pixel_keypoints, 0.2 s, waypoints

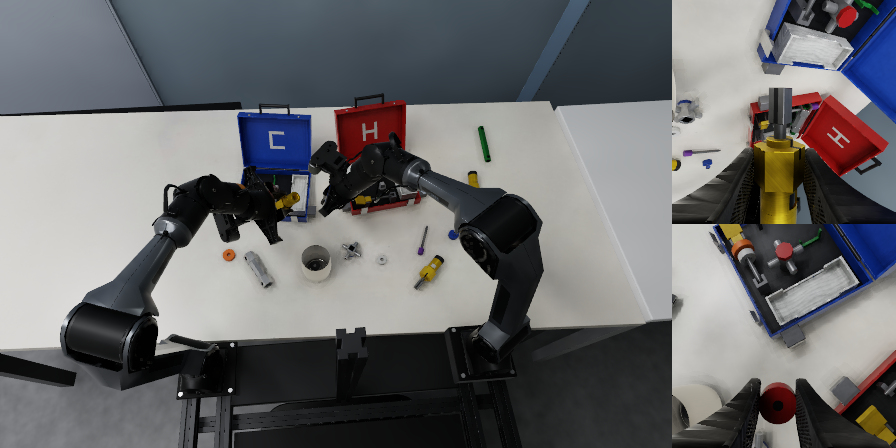R -14 -58 924, -44 29 85, 54 -67 51, 24. L -115 -43 873, 47 -8 88, -35 -93 10, 32. Camera 922, 0 -47 -88

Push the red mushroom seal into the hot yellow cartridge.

R536419434492453424497439420 L424463519458457514463482511
